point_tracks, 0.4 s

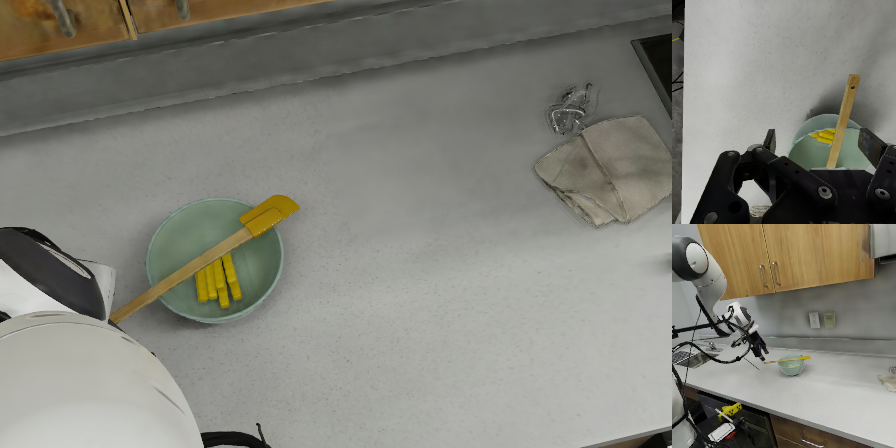R -221 114 872, 28 28 92, -59 -70 40, 88. Camera 970, 0 -48 -88
0: (62.3, 309.5, 0.762)
1: (153.8, 369.7, 0.851)
2: (104.1, 293.7, 0.894)

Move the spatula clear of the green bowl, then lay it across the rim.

0: (67.2, 315.8, 0.757)
1: (155.7, 376.8, 0.847)
2: (104.3, 300.4, 0.888)
